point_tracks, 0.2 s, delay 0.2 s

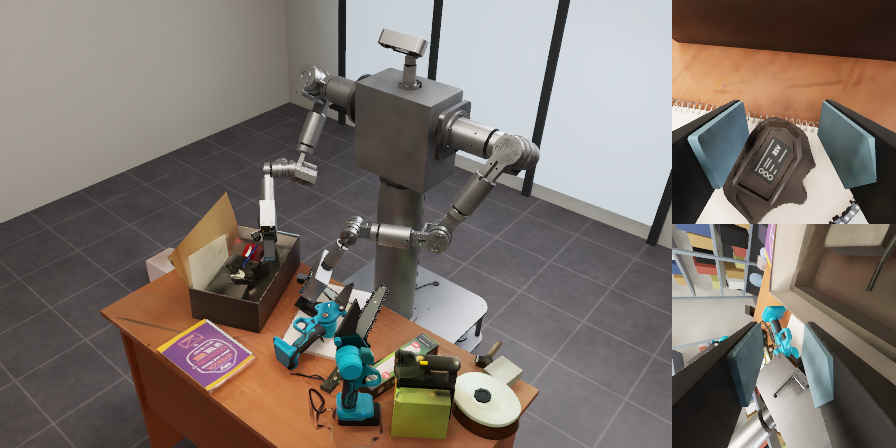R -200 94 1889, 6 94 -34, -4 35 94, 30. L -104 230 1945, -50 69 52, 17 -51 84, 54. Camera 1330, 0 -83 -56
0: (268.7, 218.0, 1.931)
1: (269.3, 252.7, 1.866)
2: (270.2, 257.6, 1.912)
10: (321.5, 273.0, 1.882)
11: (305.1, 290.9, 1.976)
12: (300.0, 305.5, 1.914)

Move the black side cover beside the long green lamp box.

0: (268.7, 218.0, 1.931)
1: (269.2, 252.6, 1.866)
2: (270.2, 257.6, 1.913)
10: (321.6, 271.8, 1.880)
11: (305.2, 289.8, 1.974)
12: (300.1, 304.3, 1.912)
